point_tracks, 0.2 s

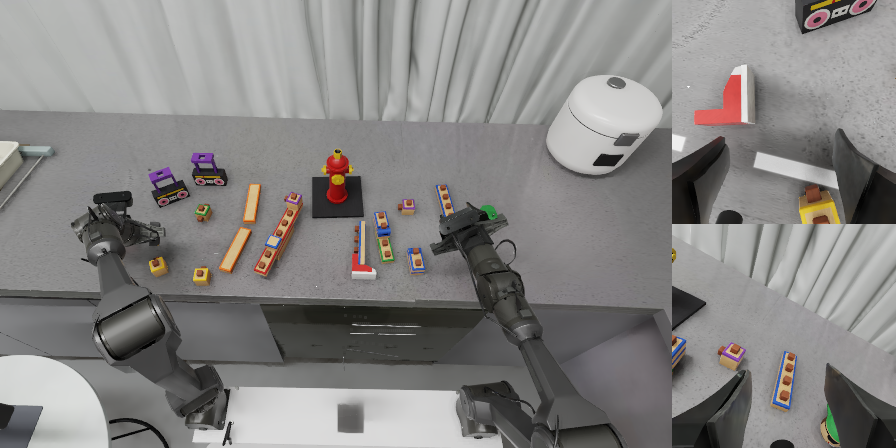R 265 -21 852, -10 -61 79, 88 -42 -22, 54. L -475 30 932, -17 12 98, 98 -5 18, 79. Camera 870, 0 -55 -83
0: (477.7, 250.6, 0.758)
1: (440.7, 221.4, 0.860)
2: (472.8, 207.0, 0.844)
10: (119.3, 231.5, 0.815)
11: (160.2, 235.1, 0.941)
12: (115.8, 237.5, 0.923)

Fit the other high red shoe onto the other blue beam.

0: (477.7, 250.6, 0.758)
1: (440.5, 221.5, 0.860)
2: (473.2, 206.8, 0.844)
10: (98.6, 237.6, 0.815)
11: (141.3, 233.6, 0.942)
12: (96.8, 240.0, 0.924)
